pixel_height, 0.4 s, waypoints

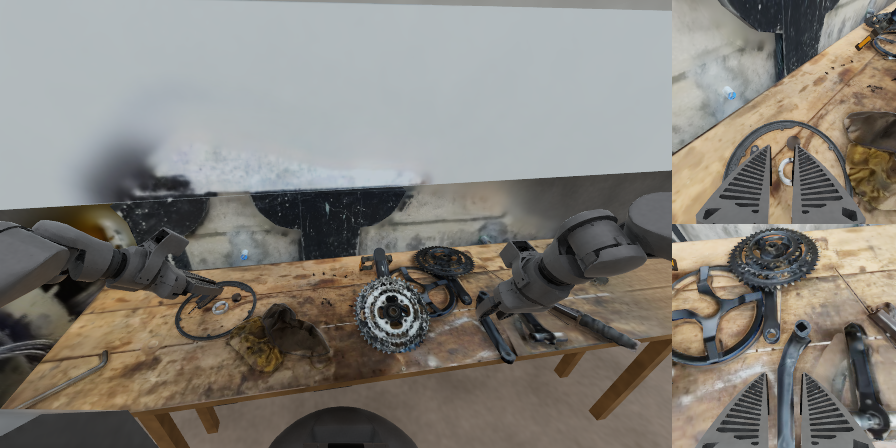R 379 531 465, -1 92 40, 100 0 3, 44. L -322 500 531, 38 75 54, 79 4 -61, 29. Base. Camera 571, 0 50 86, 100 0 0

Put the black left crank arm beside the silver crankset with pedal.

R488317026500500500501 L265285078488544523501 B500500500
